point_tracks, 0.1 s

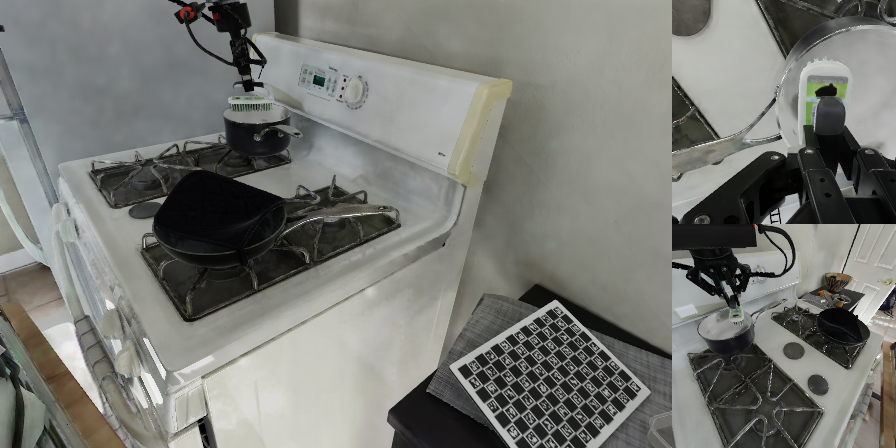R -200 -318 897, 14 84 52, -21 -49 85, 20. Camera 409, 4 -85 -53
0: (234.3, 26.8, 0.835)
1: (248.7, 86.4, 0.880)
2: (248.4, 83.2, 0.914)

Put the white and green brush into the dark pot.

0: (240.9, 31.7, 0.880)
1: (253.8, 87.6, 0.931)
2: (254.3, 86.1, 0.948)
